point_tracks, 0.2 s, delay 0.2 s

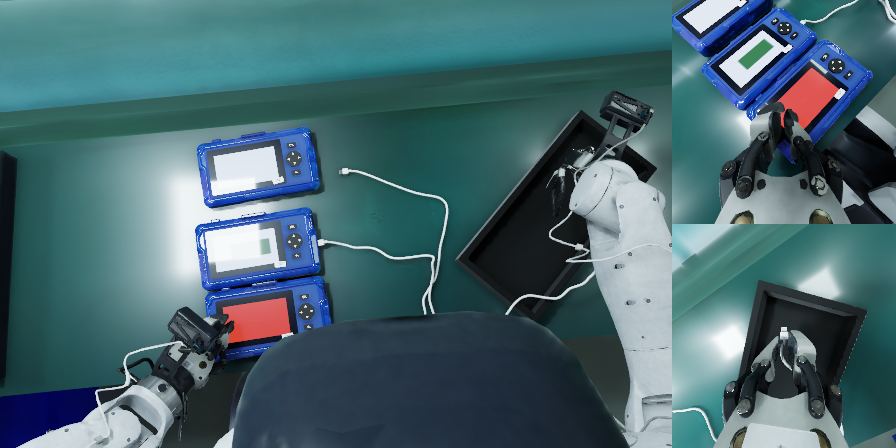R 443 -117 1007, 25 -36 90, 90 43 -7, 10. L -185 169 965, 48 -56 68, 80 59 -9, 0. Camera 1036, 0 -17 -99
0: (600.5, 177.4, 0.899)
1: (581.1, 153.7, 1.008)
2: (597.3, 161.0, 1.006)
10: (177.4, 377.8, 0.884)
11: (230.1, 328.7, 0.964)
12: (220.7, 321.5, 0.966)

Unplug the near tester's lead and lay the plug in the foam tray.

0: (594.3, 179.6, 0.928)
1: (577.9, 159.0, 1.038)
2: (588.2, 163.8, 1.036)
10: (177.4, 377.8, 0.884)
11: (230.1, 328.8, 0.964)
12: (220.7, 321.6, 0.966)
